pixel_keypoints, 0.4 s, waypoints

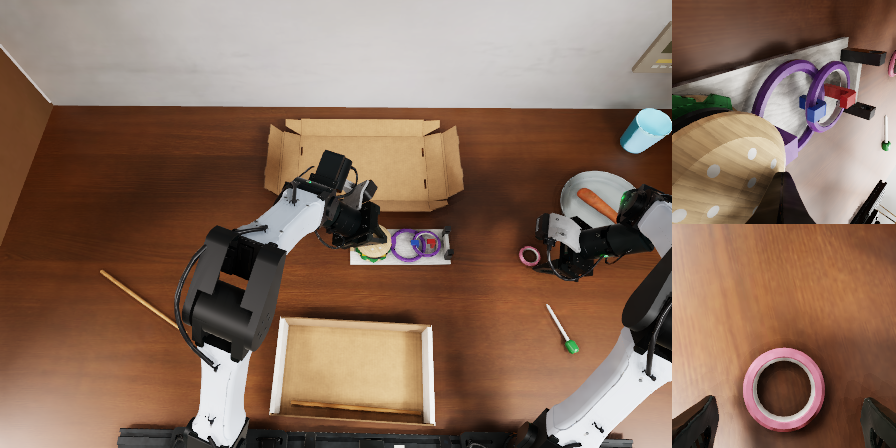R 424 60 897, -53 21 82, 27 -88 40, 71. L 93 29 879, 73 34 59, 68 -28 -68, 0. Camera 868, -1 -42 -91

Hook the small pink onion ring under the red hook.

R754533513694579509698517513 L499491508543520514536524513
